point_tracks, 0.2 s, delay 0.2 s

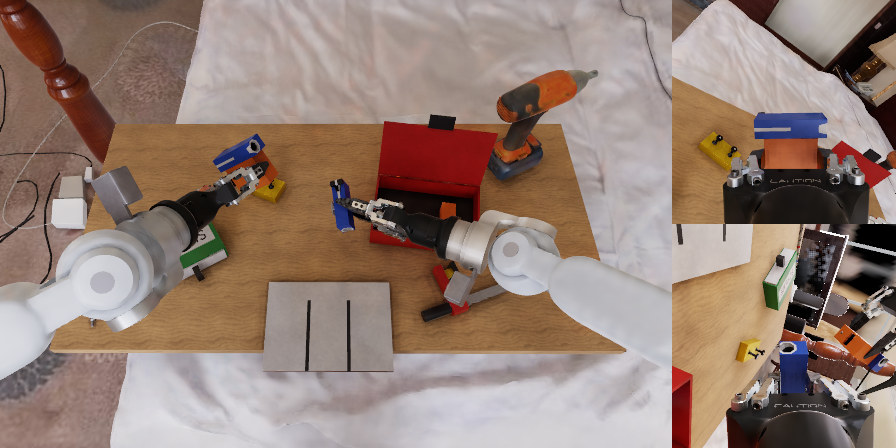R 15 -32 831, -86 -29 42, -33 -30 -89, 30. L -131 -80 768, 40 -46 80, 79 -28 -55, 60. Camera 987, -1 -50 -87
0: (411.2, 226.0, 0.781)
1: (349.4, 210.0, 0.854)
2: (339.9, 199.9, 0.809)
10: (203.5, 205.0, 0.672)
11: (269.5, 162.9, 0.746)
12: (233.5, 180.3, 0.790)

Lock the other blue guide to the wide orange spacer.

0: (414.2, 231.7, 0.774)
1: (351.2, 204.4, 0.834)
2: (348.5, 192.9, 0.800)
10: (222.7, 202.0, 0.680)
11: (276.3, 150.5, 0.750)
12: (258.7, 179.7, 0.794)
